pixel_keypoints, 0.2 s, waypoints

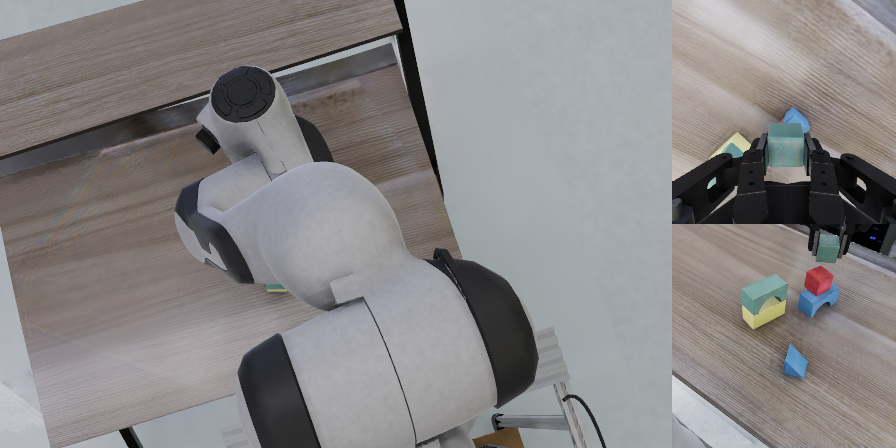R -76 -52 1300, 7 26 96, 67 -73 15, 29. Camera 1364, 0 -20 -98

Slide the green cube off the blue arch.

R400407527412455526420438523
